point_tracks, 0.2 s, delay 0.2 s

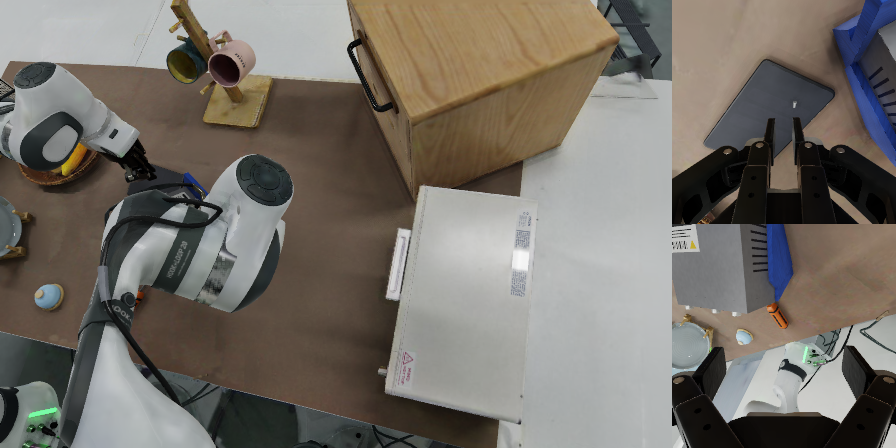R -246 60 768, -49 32 81, 51 86 -3, 87. L -445 -122 1040, 17 37 91, 27 87 -40, 18. Camera 924, -18 -35 -92
0: (214.2, 237.5, 0.670)
1: (181.4, 231.6, 0.769)
2: (212.1, 284.0, 0.766)
10: (118.3, 146.1, 0.930)
11: (150.4, 179.5, 1.032)
12: (148.9, 166.4, 1.047)

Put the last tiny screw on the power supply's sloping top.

0: (214.2, 237.4, 0.670)
1: (181.5, 231.6, 0.770)
2: (212.2, 284.0, 0.766)
10: (121.9, 152.7, 0.948)
11: (153.6, 184.0, 1.051)
12: (153.1, 170.7, 1.065)
